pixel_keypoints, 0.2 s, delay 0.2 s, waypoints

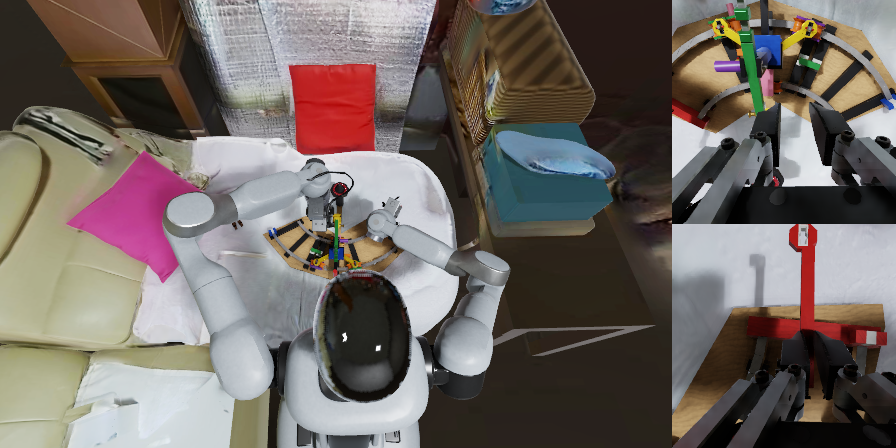R 224 -4 1431, 26 0 97, 86 45 -23, 10. L -49 4 1240, 4 45 89, -100 0 4, 25. Camera 1396, -1 -47 -88

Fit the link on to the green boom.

R561514495564513492568517494 L484477500478502500494502500
